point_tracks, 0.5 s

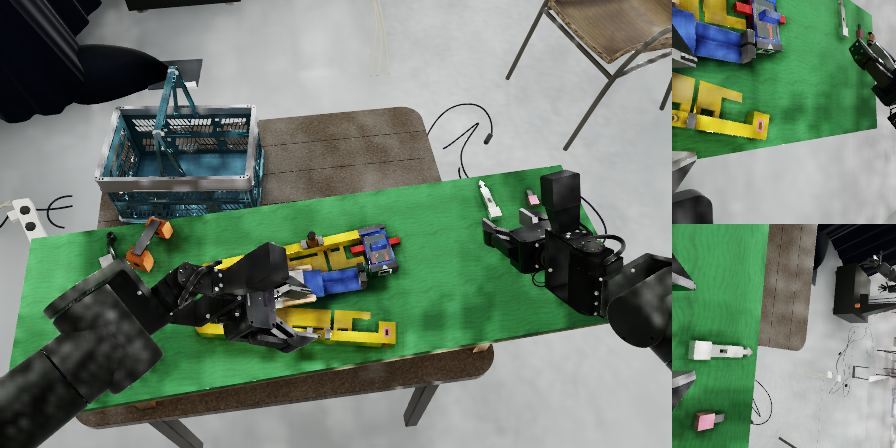R 282 -3 876, -24 -37 90, 96 -25 15, 62. L -46 133 759, 72 24 65, 16 85 -50, 62. Camera 937, 0 -55 -84
0: (548.1, 252.5, 0.769)
1: (482.5, 228.6, 0.870)
2: (526.7, 216.3, 0.882)
10: (234.2, 303.8, 0.681)
11: (308.0, 343.2, 0.739)
12: (300.6, 290.0, 0.780)

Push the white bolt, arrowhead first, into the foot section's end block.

0: (546.8, 246.0, 0.781)
1: (486.4, 219.1, 0.885)
2: (532.2, 211.5, 0.893)
10: (298.5, 284.1, 0.670)
11: (331.6, 347.4, 0.739)
12: (335.3, 294.1, 0.784)
